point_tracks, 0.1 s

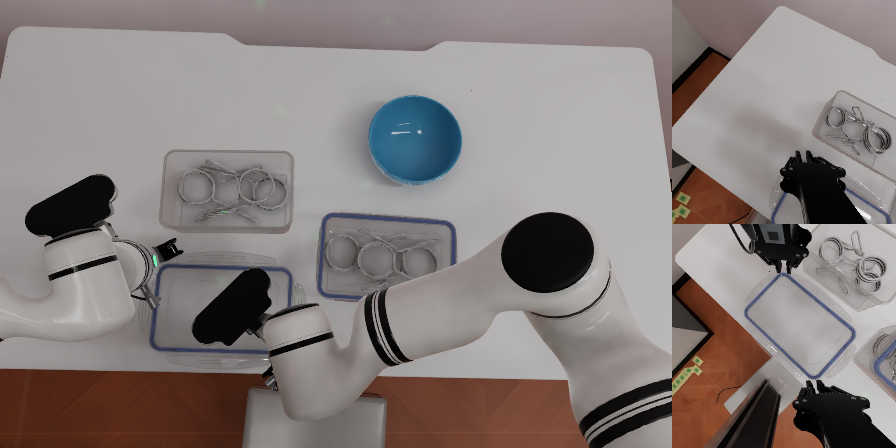R -63 190 767, -11 26 96, 71 -66 25, 12. L -262 53 794, -13 3 99, 86 -49 13, 15. Camera 846, 3 -25 -97
0: (294.6, 356.2, 0.652)
1: (283.5, 366.3, 0.763)
2: (300.1, 349.8, 0.772)
10: (139.1, 263.4, 0.675)
11: (168.6, 254.0, 0.796)
12: (147.0, 265.9, 0.791)

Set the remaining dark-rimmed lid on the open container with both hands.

0: (293.3, 351.8, 0.647)
1: (281.4, 361.6, 0.758)
2: (298.4, 344.7, 0.766)
10: (140.8, 264.2, 0.669)
11: (171.3, 255.3, 0.790)
12: (150.3, 266.8, 0.786)
